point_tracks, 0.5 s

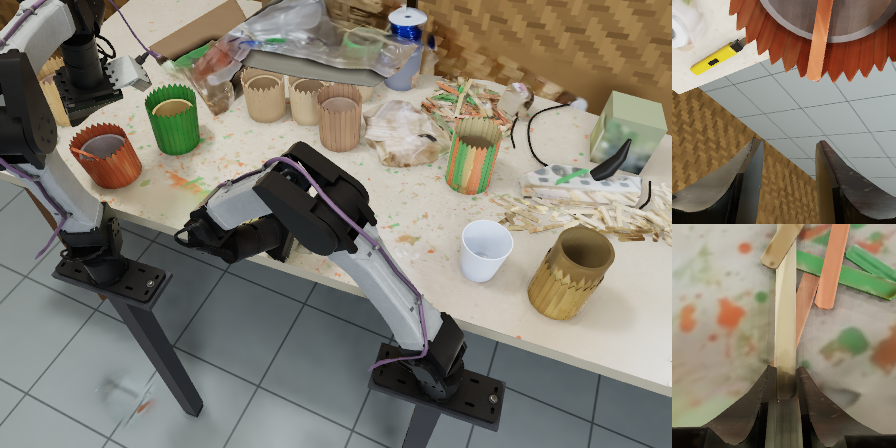R -73 22 1041, 61 -23 75, 72 55 -42, 10. L -499 -209 1012, -23 46 86, 48 82 -31, 28. Camera 852, 0 -62 -79
0: (254.1, 252.1, 0.950)
1: (293.5, 231.2, 1.047)
2: (304.1, 239.6, 1.035)
10: (61.5, 69.9, 0.909)
11: (78.9, 123.9, 1.005)
12: (70.9, 105.0, 1.020)

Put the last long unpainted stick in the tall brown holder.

0: (258.6, 248.8, 0.910)
1: (300.6, 230.6, 1.007)
2: (307.9, 236.5, 0.998)
10: (61.5, 70.0, 0.909)
11: (78.9, 124.0, 1.005)
12: (70.8, 105.0, 1.020)
